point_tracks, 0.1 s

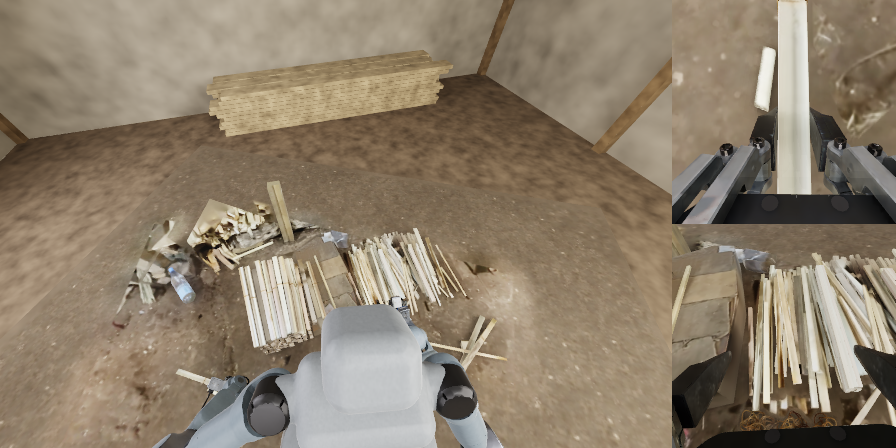R 254 369 1268, -16 -26 95, 98 -17 11, 101. L -539 774 1207, -49 44 75, 26 -75 61, 23. Camera 1472, -3 -63 -78
0: (396.0, 312.3, 1.154)
1: (375.1, 300.5, 1.261)
2: (398.4, 295.5, 1.275)
10: (226.7, 388.2, 1.116)
11: (224.9, 381.8, 1.220)
12: (220.1, 392.2, 1.194)

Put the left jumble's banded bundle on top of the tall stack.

10: (224.7, 386.6, 1.097)
11: (221.8, 382.8, 1.193)
12: (219.5, 387.7, 1.181)
